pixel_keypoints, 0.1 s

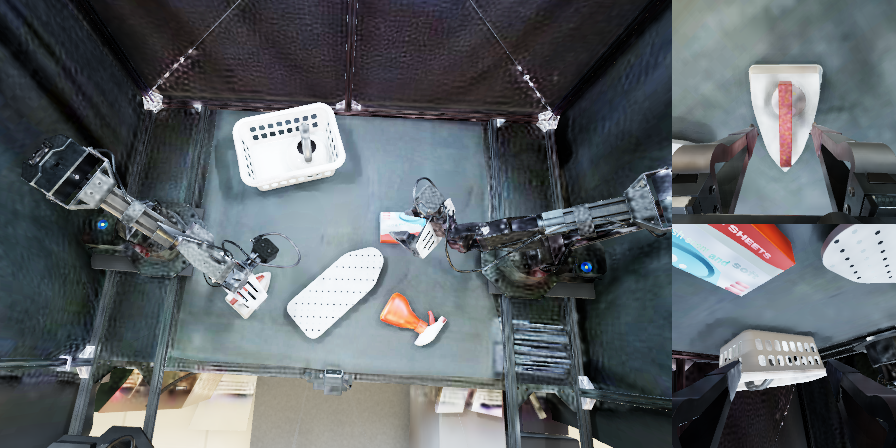R 154 -3 959, -67 -14 73, -59 70 -40, 62. L -222 161 985, 2 32 95, -74 -63 23, 45. Camera 1051, 0 -31 -95

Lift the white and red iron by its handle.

R607510500573481500555517500 L398584503402587501419610504
